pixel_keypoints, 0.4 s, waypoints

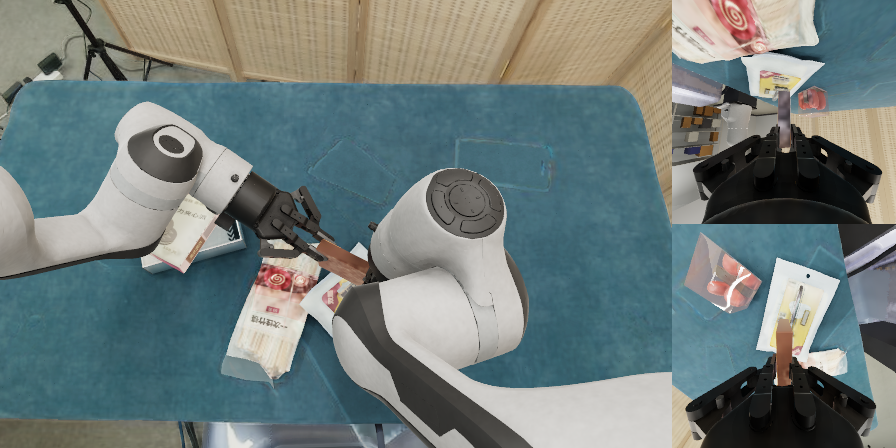R 60 75 700, -15 29 95, -47 82 -33, 17. L -24 35 721, 80 55 23, 47 -82 33, 17. Camera 844, 0 -37 -93

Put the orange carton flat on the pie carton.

R562545496549543504529601488 L421471500487526496481542503
